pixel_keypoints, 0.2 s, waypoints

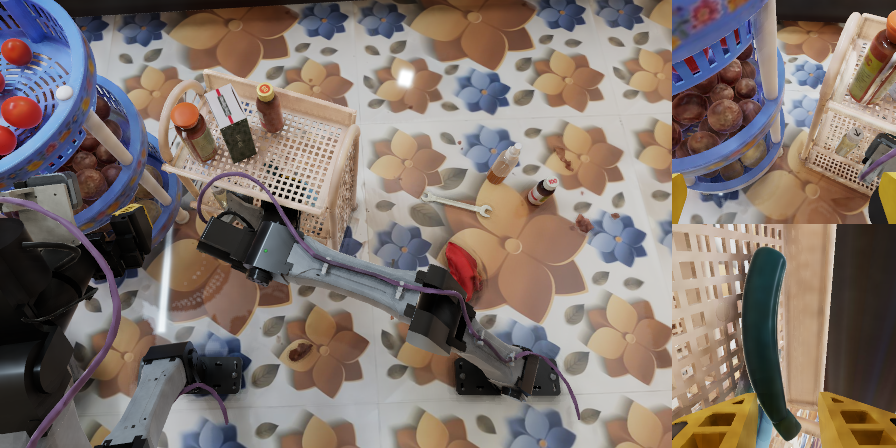R -81 -62 851, 19 -70 68, 12 -67 -73, 27. L -308 -9 599, -9 -60 80, 99 -13 2, 93. Camera 987, 0 -33 -94

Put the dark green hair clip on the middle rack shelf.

R434530493453464487453441489 L223588500305482500212499500
